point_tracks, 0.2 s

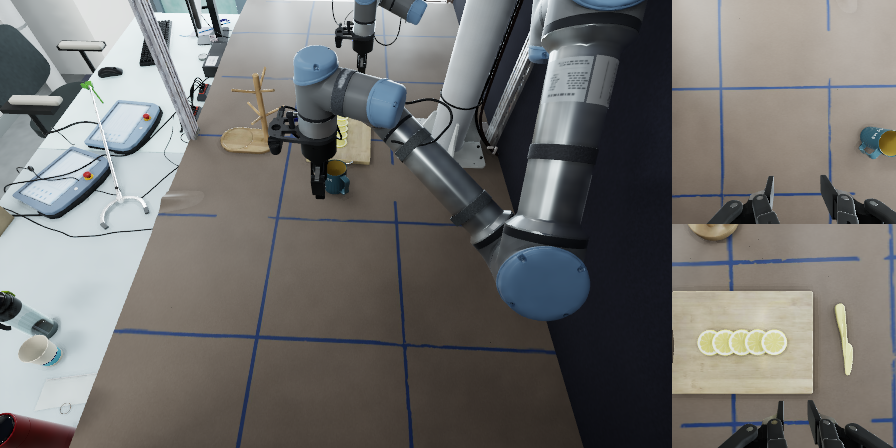R 95 -555 1395, 0 58 82, 7 -81 58, 30. L -36 -88 865, 0 58 81, 5 -81 58, 56. Camera 999, 0 -58 -82
0: (362.8, 47.1, 1.297)
1: (360.7, 81.7, 1.380)
2: (361.2, 74.0, 1.409)
10: (318.9, 148.3, 0.767)
11: (322.1, 174.7, 0.886)
12: (319.6, 198.9, 0.843)

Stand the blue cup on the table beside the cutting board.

0: (365.2, 41.0, 1.299)
1: (363.2, 76.0, 1.382)
2: (363.2, 68.4, 1.411)
10: (318.8, 148.2, 0.767)
11: (322.0, 174.6, 0.887)
12: (319.5, 198.9, 0.843)
